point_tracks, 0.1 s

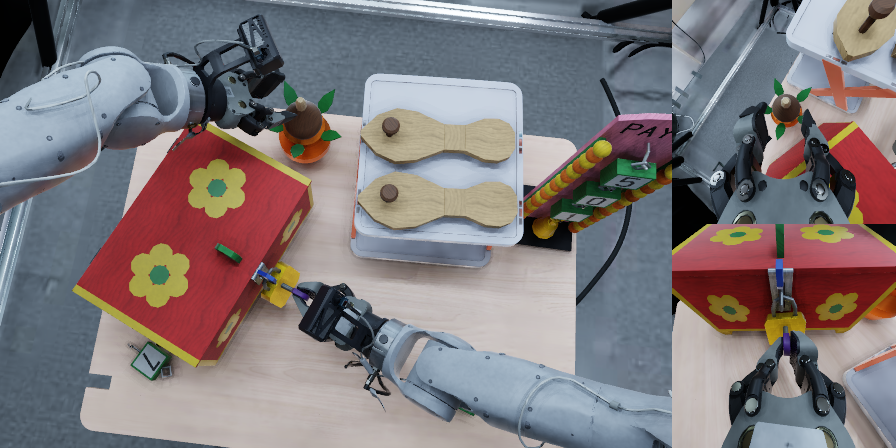R -56 108 847, -82 -39 42, 51 -84 21, 9. L -81 -181 814, 70 -15 69, 40 89 -22, 43. Camera 943, 0 -24 -97
0: (365.1, 331.2, 0.796)
1: (294.9, 302.2, 0.844)
2: (304.5, 286.2, 0.850)
10: (211.3, 101.1, 0.731)
11: (289.3, 119.9, 0.807)
12: (273.2, 83.9, 0.821)

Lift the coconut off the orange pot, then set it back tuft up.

0: (364.2, 332.2, 0.795)
1: (295.3, 301.1, 0.844)
2: (302.0, 289.8, 0.848)
10: (211.3, 101.2, 0.731)
11: (289.4, 120.2, 0.807)
12: (273.2, 83.9, 0.821)
